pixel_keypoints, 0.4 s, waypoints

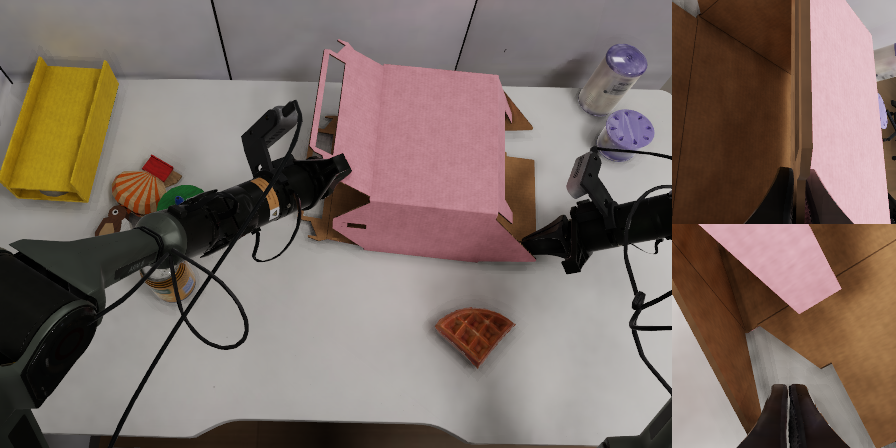R 294 30 890, -77 23 60, 41 -54 73, 0. L 5 -76 808, 68 -34 65, 60 -26 -76, 2. Camera 863, 1 -40 -91

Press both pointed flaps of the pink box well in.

R778498499693528501696517501 L439457500508414502500420498
